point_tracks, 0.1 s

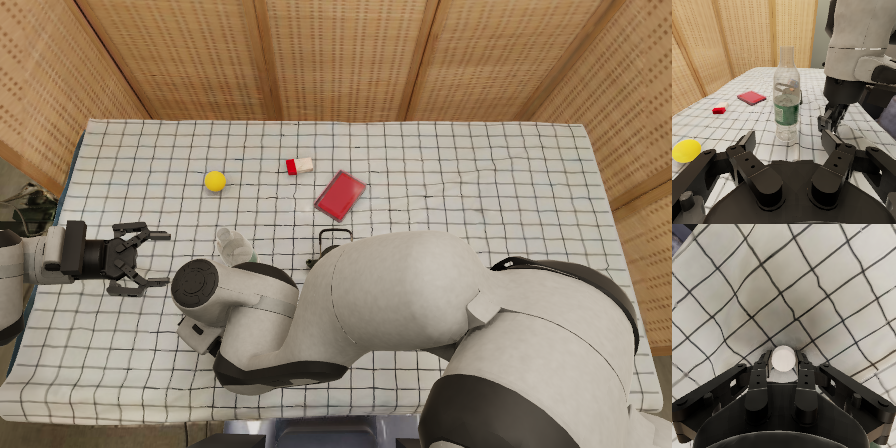R -199 204 819, -2 38 93, -80 -56 22, 30. L -339 69 752, 92 2 38, 14 92 -38, 85. Camera 858, 2 -38 -92
0: (231.3, 308.4, 0.707)
1: (253.3, 325.0, 0.813)
2: (236.1, 310.7, 0.824)
10: (96.7, 259.4, 0.705)
11: (166.0, 283.8, 0.732)
12: (167.5, 234.0, 0.771)

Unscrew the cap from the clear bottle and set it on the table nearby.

0: (230.8, 308.0, 0.706)
1: (255.6, 326.9, 0.810)
2: (232.9, 308.0, 0.825)
10: (96.8, 259.3, 0.705)
11: (166.0, 283.8, 0.732)
12: (167.6, 234.0, 0.771)
